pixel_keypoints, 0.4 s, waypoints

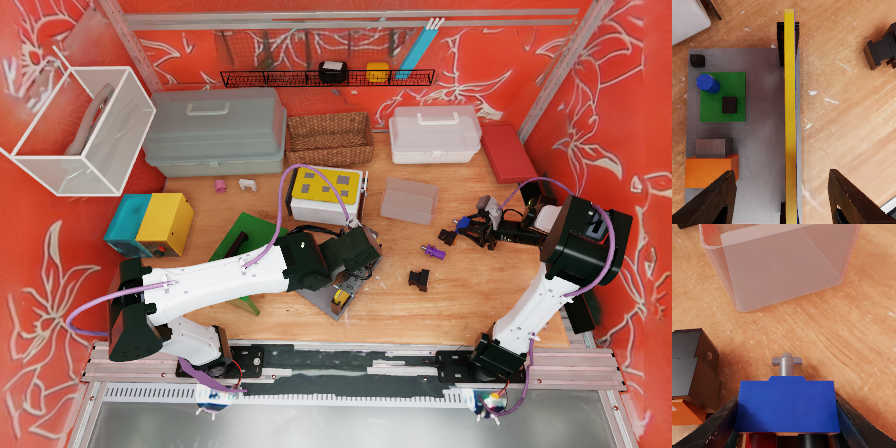R 365 4 946, -74 -13 66, 54 -70 47, 44. L 33 95 738, 31 9 95, 81 49 -31, 47. Camera 845, -2 -51 -86

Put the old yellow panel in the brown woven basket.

R675508500628503514631496492 L498567500529577499502551501
